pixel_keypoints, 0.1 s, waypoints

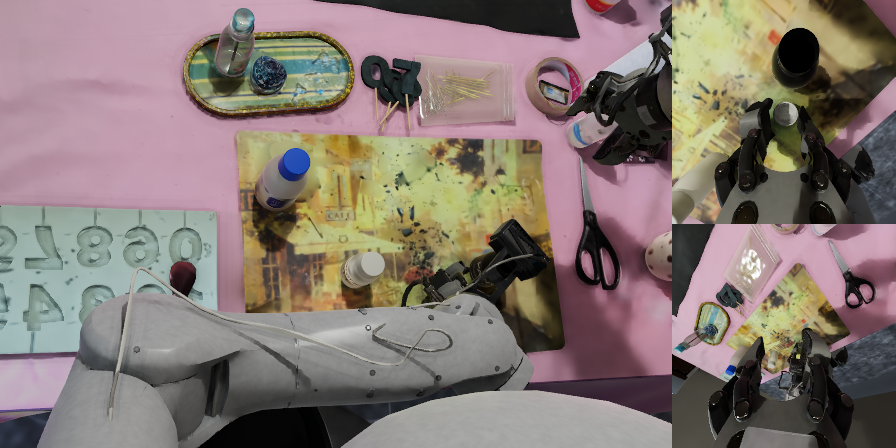R 292 -113 780, -26 6 96, 71 69 15, 51. L 165 93 911, 12 -15 98, 67 74 3, 32. Camera 849, 28 -22 -93

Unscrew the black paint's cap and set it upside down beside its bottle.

R831284504737304508778380497 L627640501632620501612587501
